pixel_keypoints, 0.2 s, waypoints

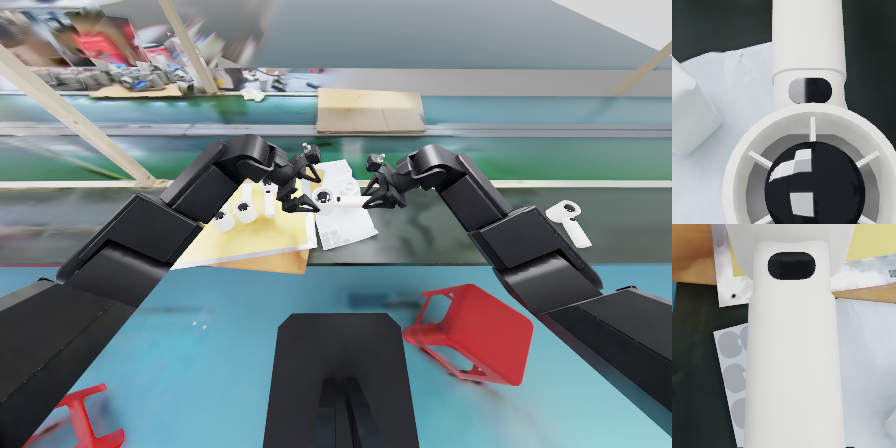R 80 -62 498, -71 36 61, -1 -86 51, 32. L -51 -77 484, 68 34 65, 1 88 -48, 92. Base. Camera 571, 1 -50 -87

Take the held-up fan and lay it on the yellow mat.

R572430500530470517530461484 L446424520485488511486434518 B500500500
